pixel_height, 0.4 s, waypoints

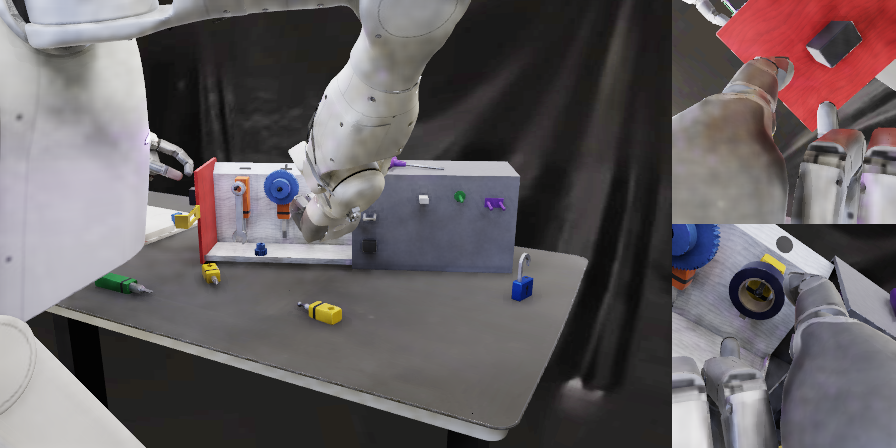R -22 266 1027, -27 -8 96, 23 -97 -2, 57, tips -50 -66 200, -47 -132 198, -23 -77 97, -3 -80 91, 15 -86 82. L -280 246 1118, 81 55 -19, 17 9 98, 36, tips -44 76 198, -43 120 198, -20 77 100, 0 78 93, 19 82 85. Camera 397, 0 29 96, 100 0 0

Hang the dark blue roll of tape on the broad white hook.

R319198127500501503503t500500500i500501500 L181174150500500500503t500501500i500499500
